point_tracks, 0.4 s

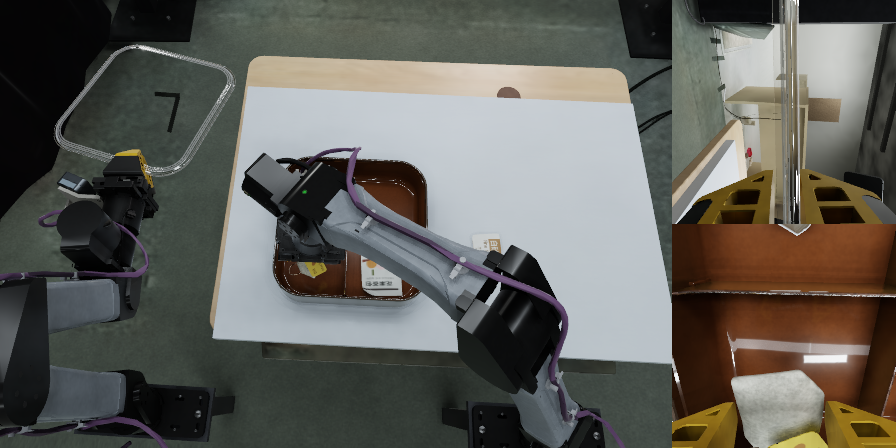R -44 44 758, -8 30 95, 100 6 7, 41. L -327 -106 750, -1 -88 47, -1 -47 -88, 8. Camera 800, 0 -35 -94
0: (312.0, 229.6, 0.644)
1: (291.1, 249.6, 0.755)
2: (327.9, 251.6, 0.760)
10: (120.1, 223.8, 0.694)
11: (132.0, 153.5, 0.737)
12: (138.8, 163.7, 0.762)

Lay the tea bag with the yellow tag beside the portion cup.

0: (316.0, 227.0, 0.613)
1: (292.9, 245.0, 0.725)
2: (326.9, 246.9, 0.731)
10: (119.9, 223.8, 0.693)
11: (132.8, 155.0, 0.741)
12: (137.7, 162.3, 0.758)
